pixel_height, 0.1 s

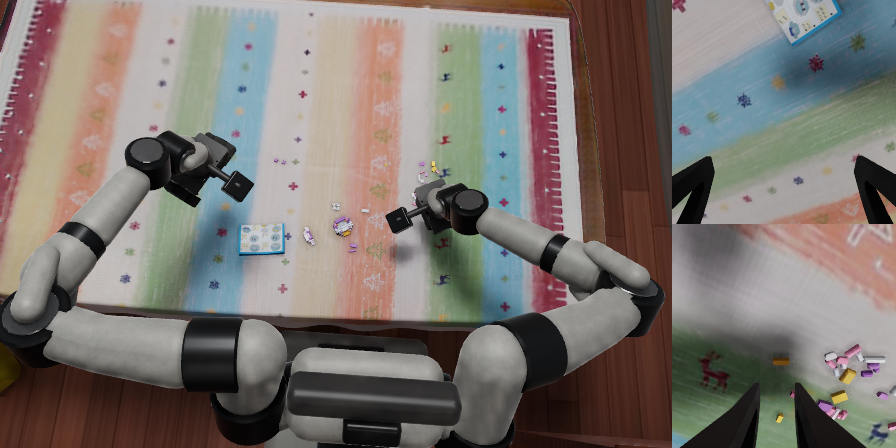R 209 1179 374, 0 100 0, -37 0 93, 21. L -246 1037 406, 0 100 0, -53 0 -85, 89. Camera 1221, 0 96 29, 100 0 0

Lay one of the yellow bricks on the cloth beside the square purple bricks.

R431220036500500500501 L208181184500500500501
